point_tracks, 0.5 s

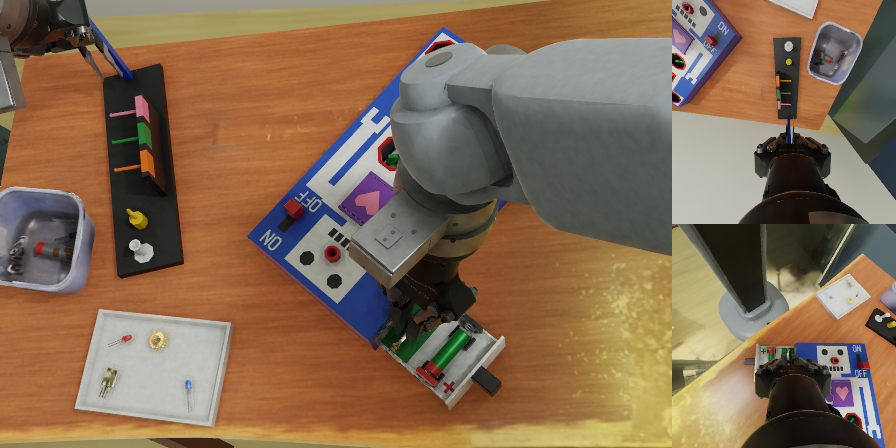R 63 100 858, -9 56 83, -73 -60 33, 10. L -247 -177 914, 11 -4 99, -97 22 12, 16. Camera 850, -19 -37 -91
0: (426.7, 264.8, 0.759)
1: (417.1, 343.7, 0.853)
2: (392.9, 323.0, 0.863)
10: (28.0, 21.1, 0.795)
11: (64.5, 47.0, 0.917)
12: (99.4, 37.9, 0.912)

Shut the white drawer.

0: (436.7, 263.1, 0.725)
1: (427.5, 346.0, 0.819)
2: (402.0, 324.3, 0.829)
10: (27.7, 21.4, 0.795)
11: (64.2, 47.3, 0.917)
12: (99.2, 38.2, 0.912)
